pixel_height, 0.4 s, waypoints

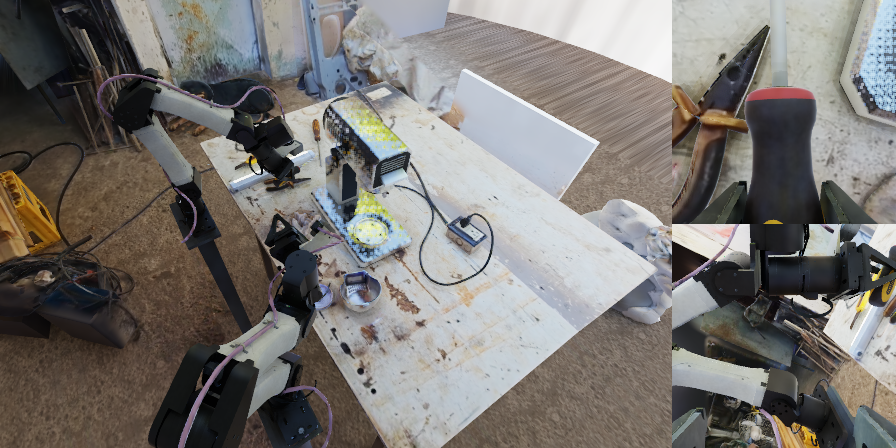R -116 606 507, -33 -4 94, 41 89 18, 60. L -154 747 835, 36 89 28, 72 -7 -69, 29. Camera 841, 0 76 65, 100 0 0

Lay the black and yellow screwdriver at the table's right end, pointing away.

R282224247508497498500 L257154197468515459495
